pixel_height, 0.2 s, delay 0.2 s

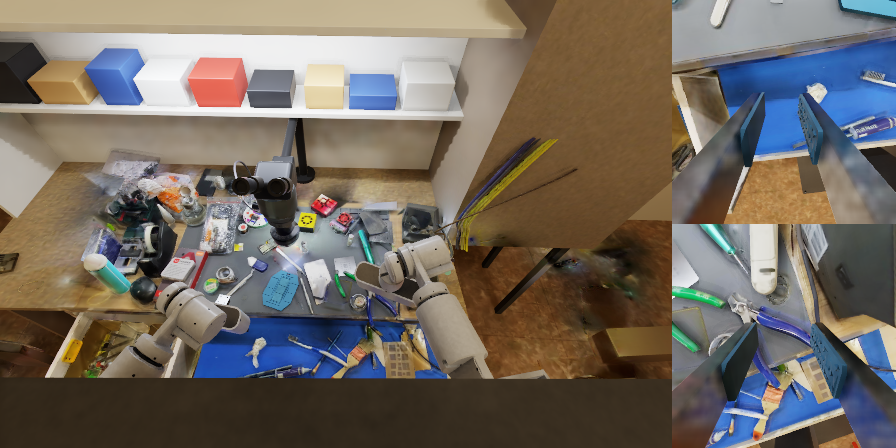R 138 810 379, 10 96 27, 92 1 -40, 42. L -282 829 302, 0 98 20, 98 3 -18, 26. Base. Camera 882, 0 79 61, 100 0 0

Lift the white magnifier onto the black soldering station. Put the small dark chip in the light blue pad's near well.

R387295072500500500499 L229325052500500500501 B520497500
